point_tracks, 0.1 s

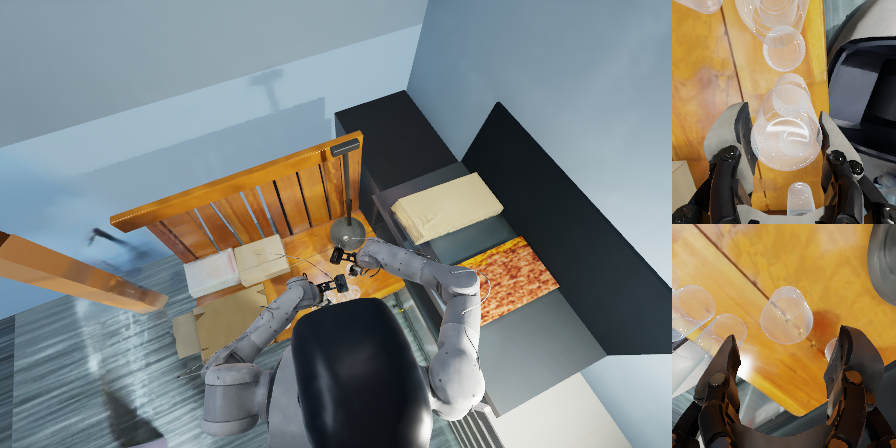R 75 187 1292, -25 33 91, 33 -86 40, 75. L -25 300 1207, 41 27 87, 30 86 -41, 51. Camera 1359, -1 -42 -91
0: (362.2, 260.9, 1.183)
1: (349.8, 277.0, 1.273)
2: (356.5, 257.1, 1.311)
10: (316.1, 295.9, 1.102)
11: (332.4, 306.2, 1.192)
12: (327.3, 289.4, 1.221)

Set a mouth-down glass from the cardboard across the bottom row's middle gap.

0: (361.9, 260.8, 1.187)
1: (349.6, 277.1, 1.277)
2: (356.3, 256.9, 1.315)
10: (318.8, 295.4, 1.105)
11: (333.4, 301.2, 1.203)
12: (331.4, 293.9, 1.215)
